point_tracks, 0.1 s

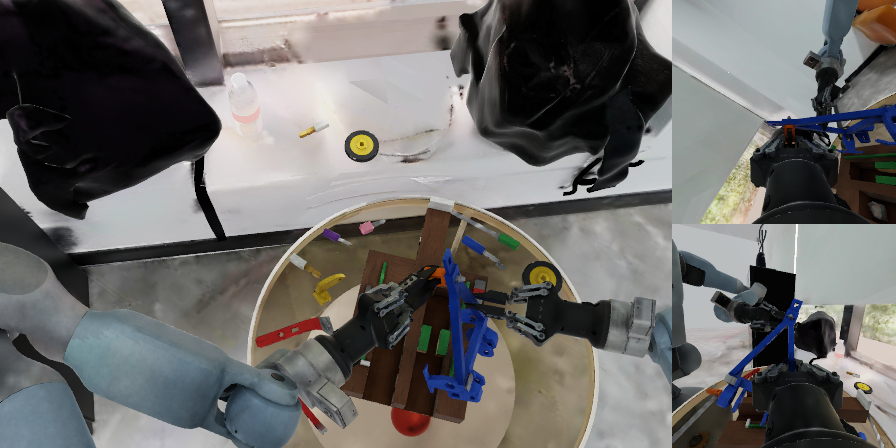R 202 113 1003, -95 -16 25, 24 -90 36, 12. L 135 75 947, 77 -56 32, 30 75 59, 20. Camera 1232, 0 -40 -92
0: (555.3, 315.7, 0.973)
1: (469.8, 310.4, 0.998)
2: (473.4, 290.2, 1.009)
10: (367.6, 329.0, 0.909)
11: (435.1, 287.2, 0.959)
12: (429.0, 267.2, 0.935)

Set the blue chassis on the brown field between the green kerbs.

0: (555.2, 315.3, 0.973)
1: (470.4, 306.3, 1.000)
2: (472.6, 293.7, 1.007)
10: (368.3, 328.8, 0.907)
11: (435.7, 286.0, 0.956)
12: (430.4, 268.4, 0.935)
